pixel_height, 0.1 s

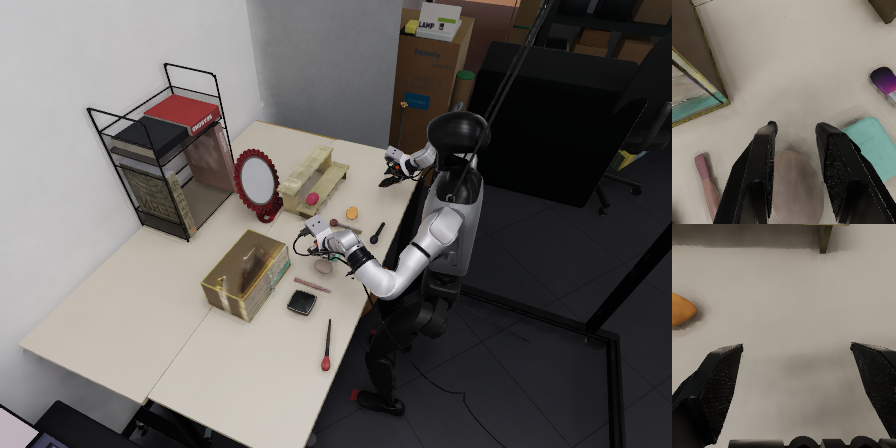R 171 893 1109, -69 68 26, 36 2 93, 71. L -66 909 793, -46 72 53, 75 -1 66, 26. Camera 974, 0 71 70, 100 0 0

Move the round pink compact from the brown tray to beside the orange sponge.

R392173080500503496501 L314249066500500500501
